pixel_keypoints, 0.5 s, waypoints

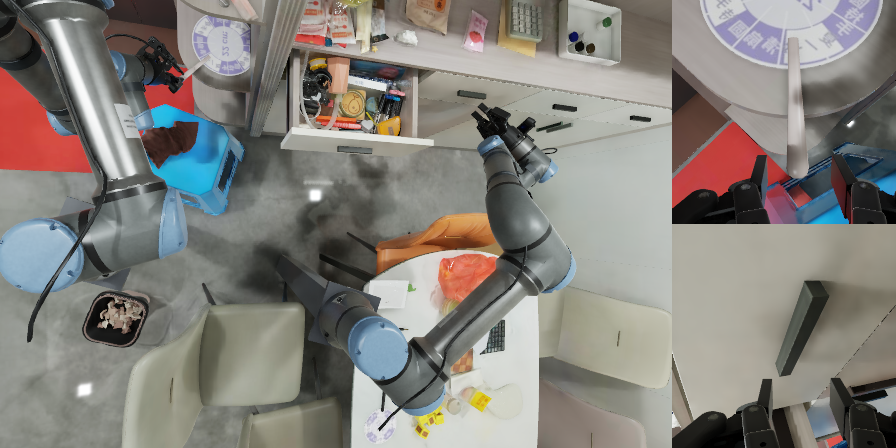R 490 -390 1140, -67 -73 14, -7 25 96, 41. L -532 -493 1091, 8 -36 93, 66 72 22, 45. Camera 848, 30 2 -95

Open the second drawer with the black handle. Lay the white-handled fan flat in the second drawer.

R660354506638312511631325501 L328275544352290541340271543
